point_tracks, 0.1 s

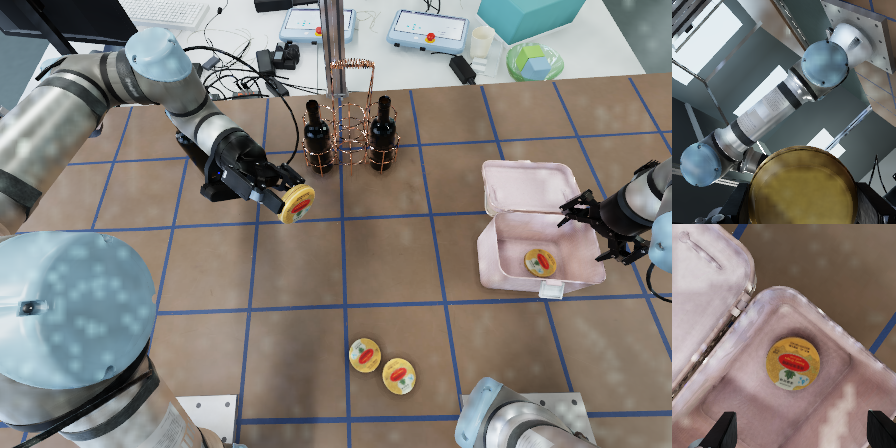R 500 35 641, 6 42 91, 56 74 -37, 88. L -65 -31 501, 72 61 -32, 52 -19 83, 72. Camera 789, -5 -41 -91
0: (624.5, 215.4, 0.533)
1: (557.1, 221.8, 0.662)
2: (601.9, 261.5, 0.621)
10: (248.3, 163.4, 0.540)
11: (312.3, 200.8, 0.540)
12: (276.0, 208.8, 0.463)

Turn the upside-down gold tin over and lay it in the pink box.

0: (618.8, 211.9, 0.537)
1: (552.4, 217.5, 0.666)
2: (597.1, 255.6, 0.629)
10: (248.5, 163.8, 0.541)
11: (305.3, 202.7, 0.524)
12: (285.1, 207.0, 0.481)
